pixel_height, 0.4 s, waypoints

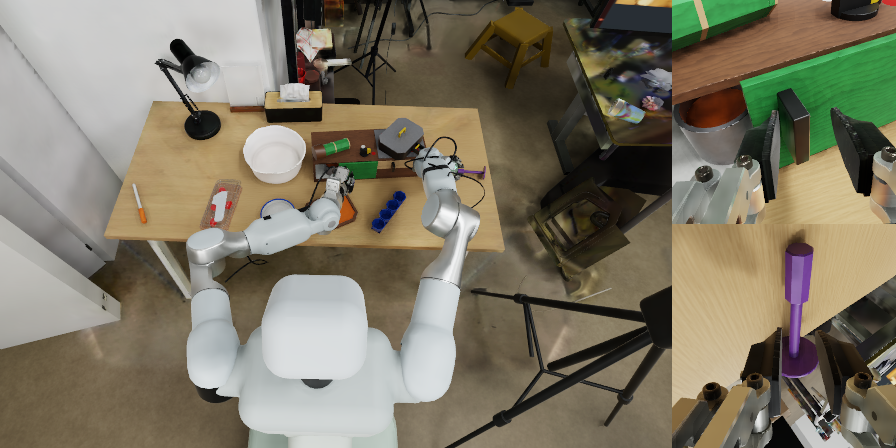R 489 1187 913, 60 67 44, 5 -58 81, 24. L 57 1161 881, 26 42 87, 96 0 -28, 31. Camera 1243, 1 87 50, 100 -2 0

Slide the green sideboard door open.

R463171056500500500501 L359172080499502500499
